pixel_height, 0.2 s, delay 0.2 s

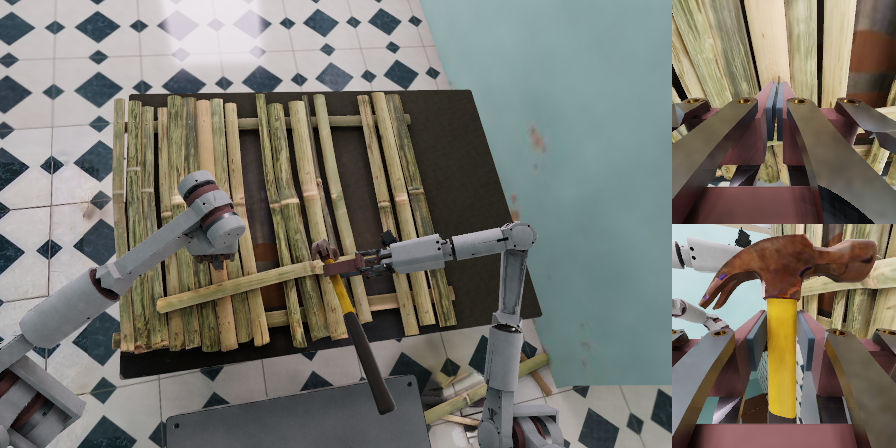R 121 708 191, -90 43 -12, 42 90 7, 25. L -91 821 228, 1 100 -4, 99 0 11, 2. Camera 873, 16 92 36, 98 -17 0

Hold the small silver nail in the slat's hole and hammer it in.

R295289162496496514475 L200267052498551502499
